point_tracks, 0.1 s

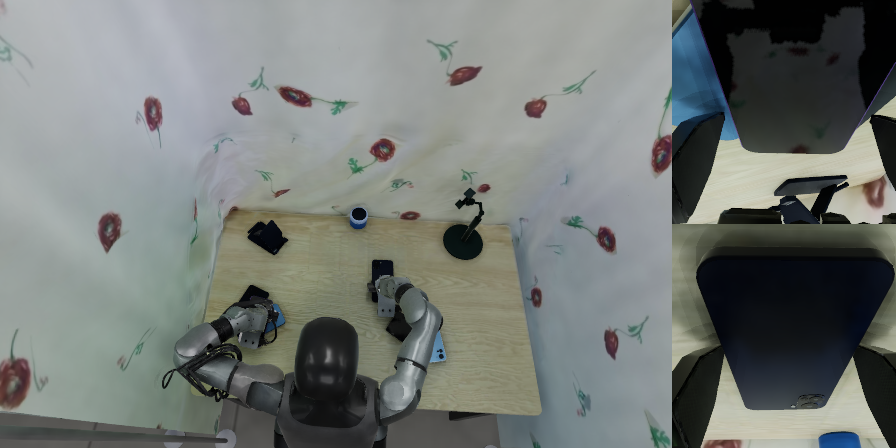R 148 193 1260, 1 14 99, -100 -5 1, 70. L -232 259 1189, -16 8 98, -95 -27 -13, 82. Camera 1206, 1 -48 -87
0: (387.7, 285.7, 1.141)
1: (397.2, 286.0, 1.259)
2: (368.8, 284.4, 1.260)
10: (256.6, 317.1, 1.070)
11: (241.4, 306.8, 1.182)
12: (274.9, 315.0, 1.195)

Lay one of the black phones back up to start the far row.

0: (387.8, 285.5, 1.141)
1: (391.8, 285.2, 1.260)
2: (374.8, 284.3, 1.261)
10: (256.6, 317.1, 1.071)
11: (242.1, 306.9, 1.182)
12: (274.3, 314.8, 1.195)
